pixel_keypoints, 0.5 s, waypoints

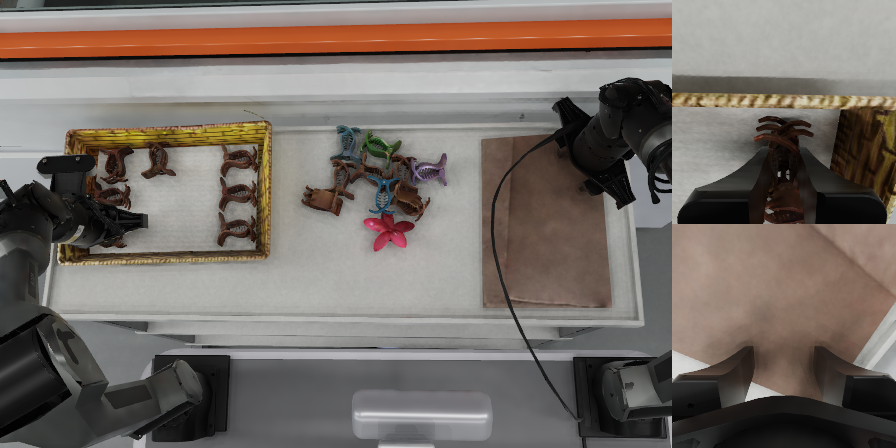R 346 -80 928, 7 21 97, -46 -86 22, 51. L -335 5 955, 7 6 100, -100 5 7, 19. Camera 846, -9 -25 -96

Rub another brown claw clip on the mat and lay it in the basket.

R768382500755456498728399499 L236498500258507501293504500
